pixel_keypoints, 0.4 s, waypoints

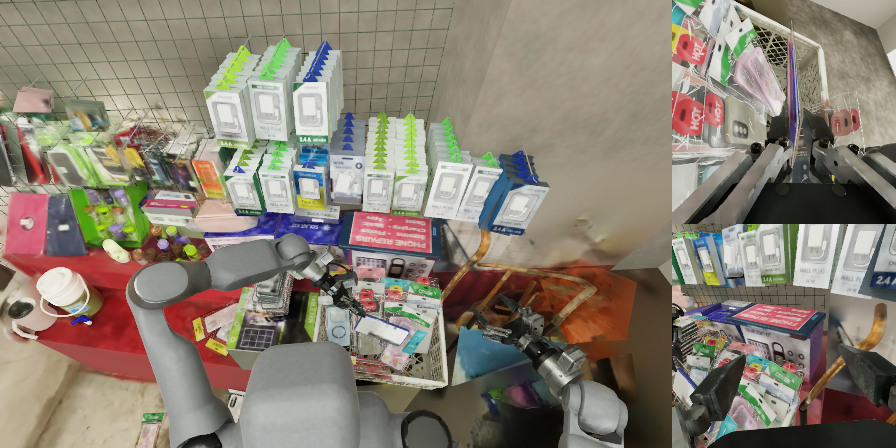R 401 208 893, -41 -54 73, 91 -35 24, 88. L 83 274 1022, 70 66 28, -8 46 -88, 13. Camera 1222, -2 -62 -78

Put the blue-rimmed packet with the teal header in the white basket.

L499619538524656547525649534
